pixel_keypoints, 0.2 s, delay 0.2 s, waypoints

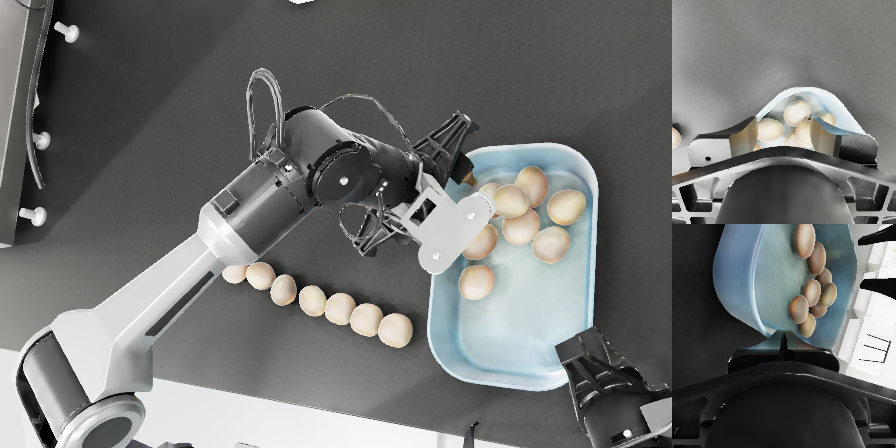R 230 109 580, 3 -56 83, -63 -65 -42, 0. L 116 -27 673, 59 11 80, 58 -74 -32, 54. Camera 693, -52 -23 -83

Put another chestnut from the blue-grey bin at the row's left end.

R803850503761694504751675505 L575426458663411456614492464
